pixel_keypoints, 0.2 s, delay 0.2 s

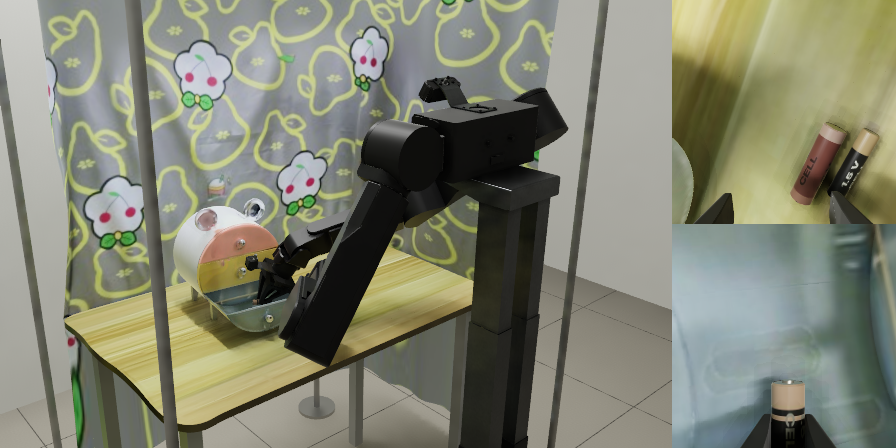R -188 191 1882, -56 78 29, -37 -55 75, 14. L -46 215 1784, -19 58 79, 80 56 -22, 41. Camera 878, 0 -94 -34

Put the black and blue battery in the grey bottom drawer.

R453544491431606489425589494 L484613486487651494461632487
